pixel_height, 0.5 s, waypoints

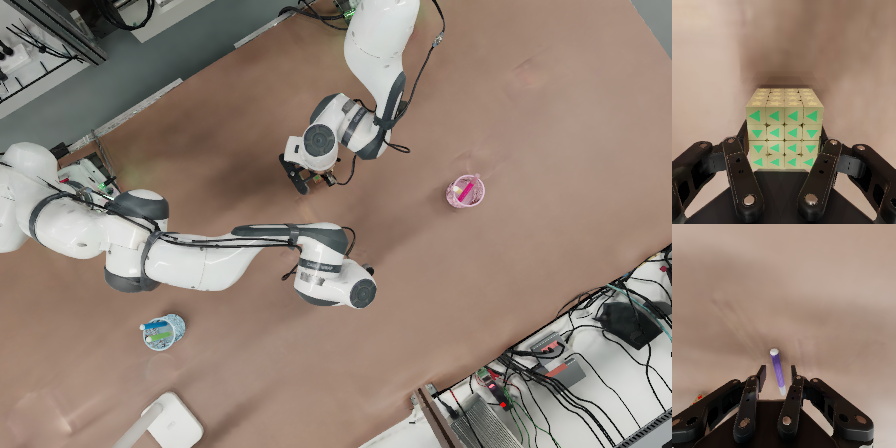R -52 1341 -24, -32 92 25, -61 0 -79, 40. L -45 1344 225, -1 100 1, -54 -2 84, 61. Camera 1382, 0 100 4, 100 0 0

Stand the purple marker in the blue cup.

R318253040500500501499 L321169037499500498460
